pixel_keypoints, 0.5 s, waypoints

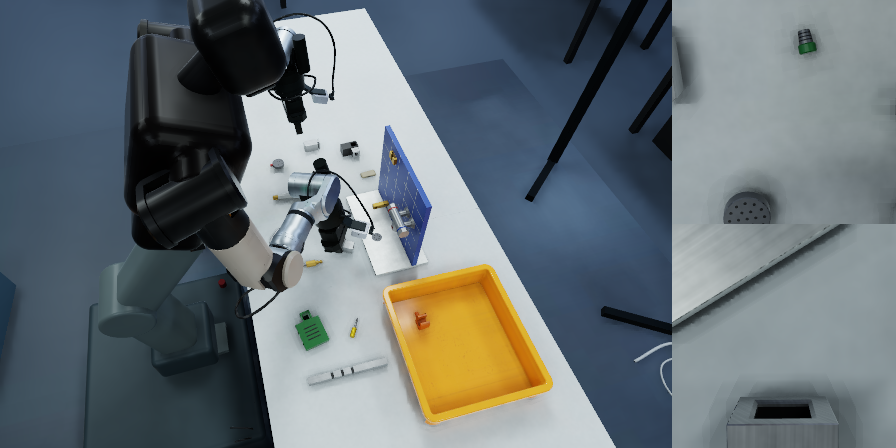R 12 59 1315, 26 62 74, -25 78 -57, 26. L -115 -301 1371, 13 62 77, 19 75 -63, 54. Camera 1114, 0 -59 -81

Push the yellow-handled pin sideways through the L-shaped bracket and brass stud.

R493491500507518502502542497 L454300500464361502460341498
